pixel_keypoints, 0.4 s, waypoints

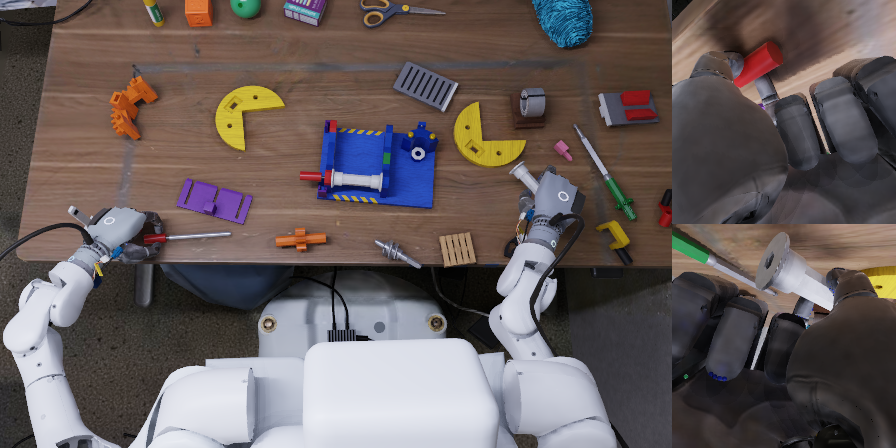R 409 -77 1288, 8 -10 99, -76 63 12, 19, tips -54 -154 228, -53 -180 228, -25 -142 130, -7 -150 124, 12 -154 121. L -373 31 1315, 23 23 94, -8 -96 26, 15, tips -50 153 224, -52 177 225, -20 146 129, -1 148 123, 18 153 118. Camera 1279, 0 -29 -96

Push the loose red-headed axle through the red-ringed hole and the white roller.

R712448500700441501693450499 L291499491323513490323527493
